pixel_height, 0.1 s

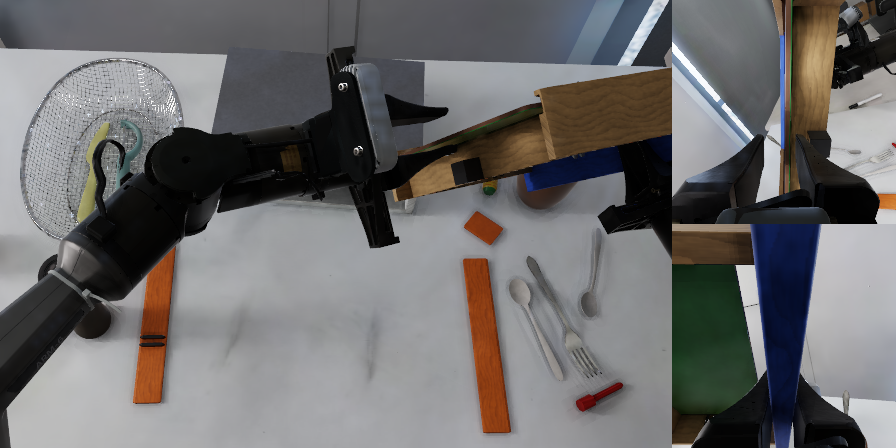R 302 536 394, -36 -9 93, 90 23 37, 12. L 98 486 359, 91 21 37, 24 47 -85, 27. Camera 861, 2 87 48, 100 -3 0

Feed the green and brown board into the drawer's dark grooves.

R637139325500500500488 L420140370498501501501
